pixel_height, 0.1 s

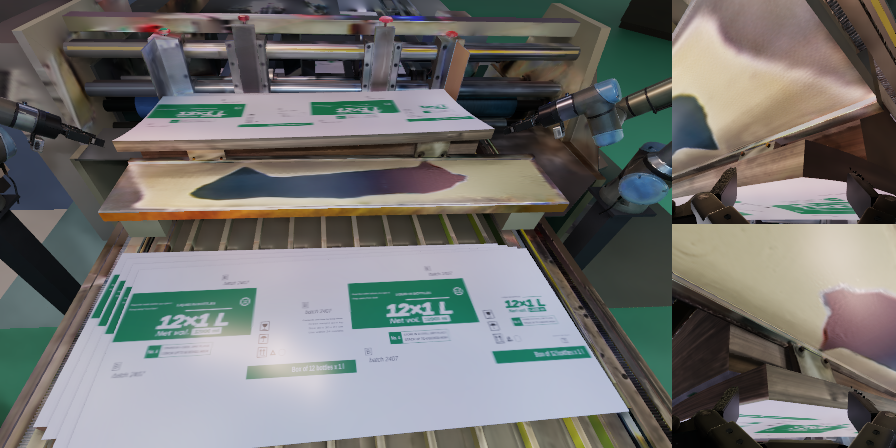R 659 625 1110, -62 67 40, -66 -17 -73, 88. L -796 633 990, 58 67 46, -73 18 66, 87. Camera 821, 2 72 69, 100 -3 0

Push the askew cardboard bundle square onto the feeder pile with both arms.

R505131186500500500500 L102143178500500500500
